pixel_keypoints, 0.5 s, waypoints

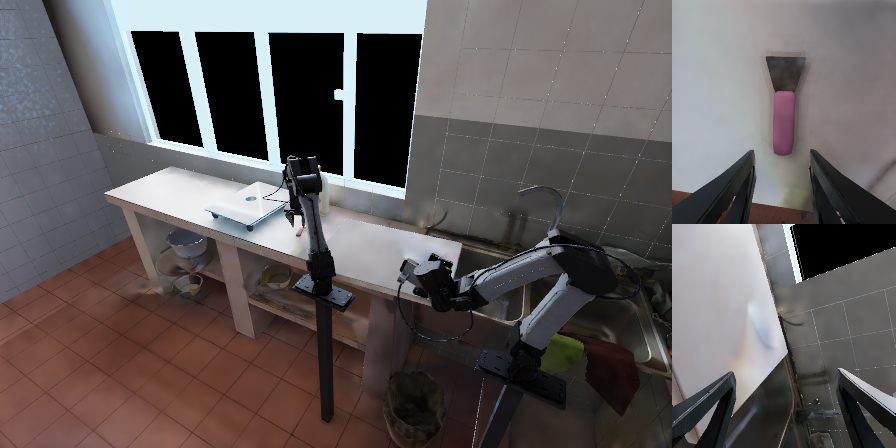R 281 136 1022, 7 -33 94, 33 -89 -33, 85. L -166 2 1474, 1 88 48, 99 6 -13, 45. Camera 817, -1 -85 -52

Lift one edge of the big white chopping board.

R585609518571592514581554511 L464441444476477458458476462
